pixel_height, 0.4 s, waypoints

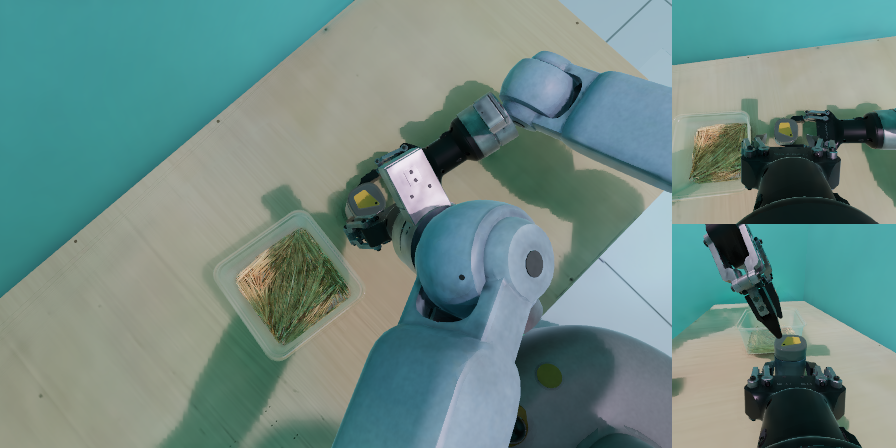R 43 717 161, -80 38 -47, -51 0 86, 55. L 54 638 147, -20 91 36, 86 -1 51, 73. Camera 756, 0 98 19, 100 0 0

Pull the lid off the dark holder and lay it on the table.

R363209039500501500475 L366203080499500501460
